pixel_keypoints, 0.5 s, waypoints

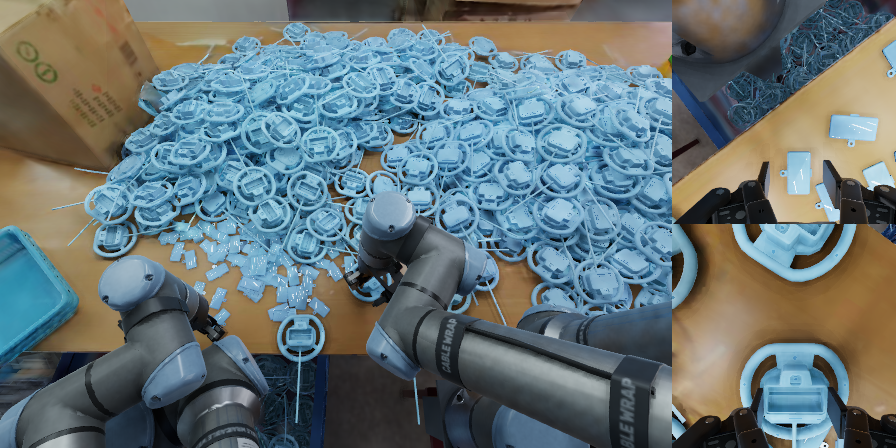R 80 126 758, 0 46 89, -85 47 -24, 58. L -274 219 707, 1 46 89, -80 -53 28, 52. Camera 762, 0 -46 -89

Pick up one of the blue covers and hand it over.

R547565483546585479533598491 L352633519364636516385666515
